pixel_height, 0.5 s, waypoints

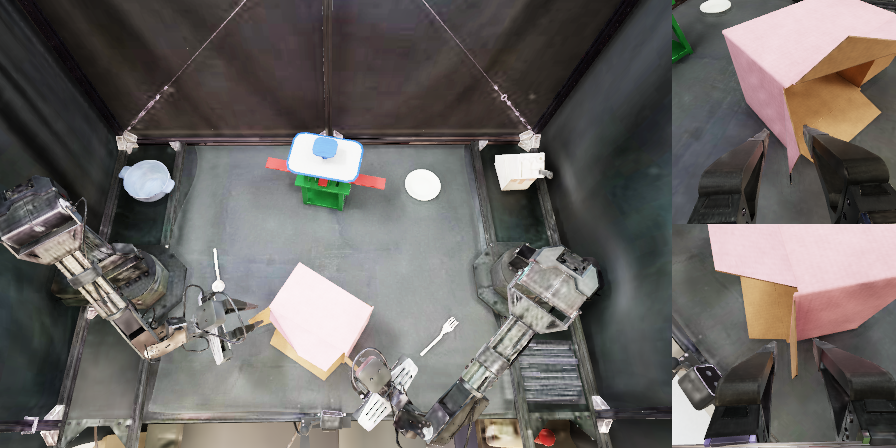R 57 922 92, -55 65 53, 67 -5 74, 30. L -166 923 204, 83 43 35, 39 0 -92, 30. Camera 1033, 1 91 42, 100 -1 0

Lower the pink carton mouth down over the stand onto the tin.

R358367107499501500470 L258315105500500500470
